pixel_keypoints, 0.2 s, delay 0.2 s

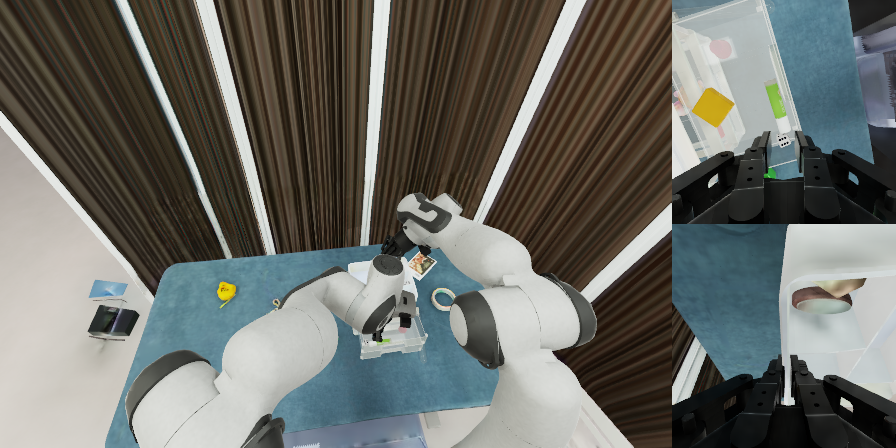R 159 130 1077, -60 61 52, 13 71 -69, 5. L 122 323 907, 1 71 70, -14 70 -70, 23. Camera 1103, -2 -70 -71

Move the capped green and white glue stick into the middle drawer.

R568528503543555499545560505 L541615537542663515537641526
